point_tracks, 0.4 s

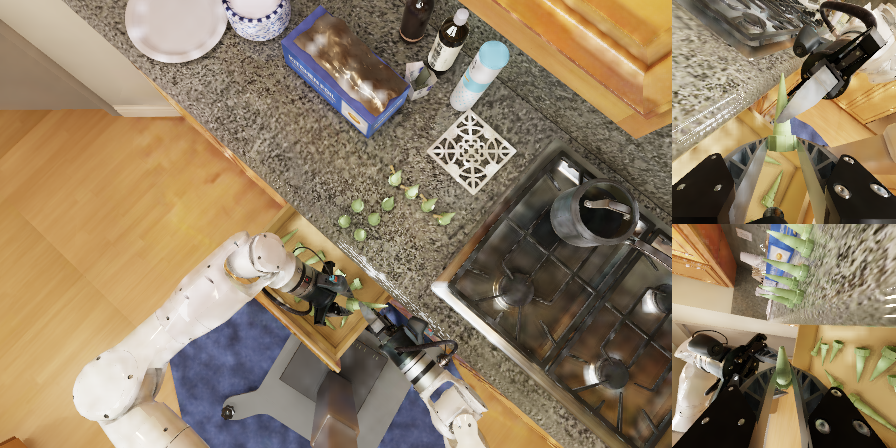R 61 197 884, -65 -68 35, 30 19 93, 18. L 31 193 895, 64 47 61, -15 86 -50, 32. Camera 952, 0 -14 -99
0: (398.1, 348.5, 0.842)
1: (359.9, 308.3, 0.866)
2: (363.8, 307.9, 0.901)
10: (315.0, 286.6, 0.822)
11: (347.6, 315.7, 0.883)
12: (350.4, 294.7, 0.908)

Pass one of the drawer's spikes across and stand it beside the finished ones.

0: (399.2, 345.4, 0.839)
1: (362.4, 304.7, 0.875)
2: (364.7, 304.7, 0.894)
10: (306.4, 292.0, 0.827)
11: (341.0, 317.3, 0.893)
12: (341.0, 291.1, 0.923)
